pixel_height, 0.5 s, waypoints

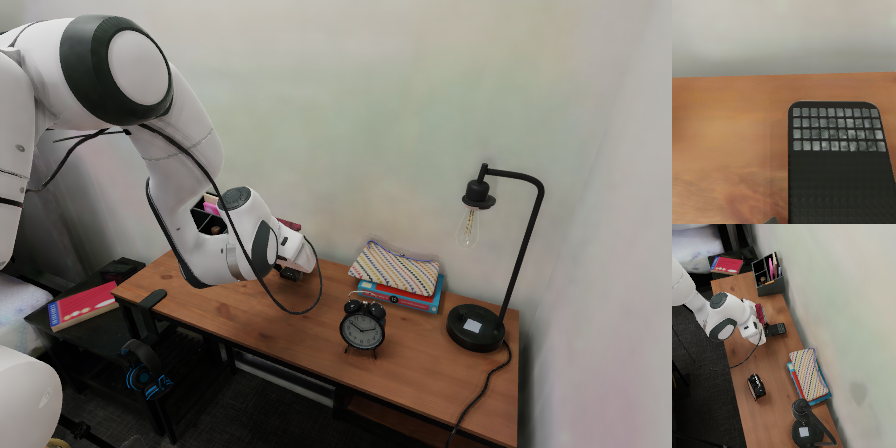R -123 602 763, 21 87 44, 90 0 -44, 57. Camera 643, 0 51 86, 100 1 0

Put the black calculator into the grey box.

R286256088479463488459
